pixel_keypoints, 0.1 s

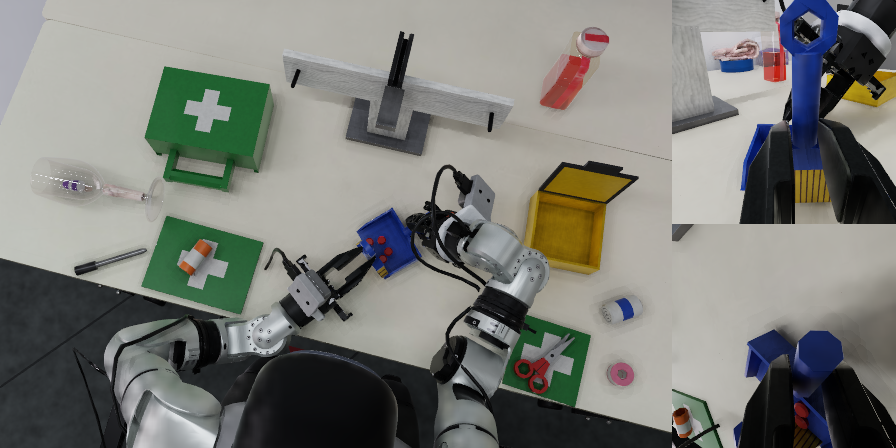R 115 2 943, -46 -19 87, 66 59 47, 14. L 39 47 898, 79 -61 3, 60 77 -20, 14. Camera 940, 0 -26 -97

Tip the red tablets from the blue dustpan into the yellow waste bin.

R631528500575496503583508497 L469620500540549503532532500
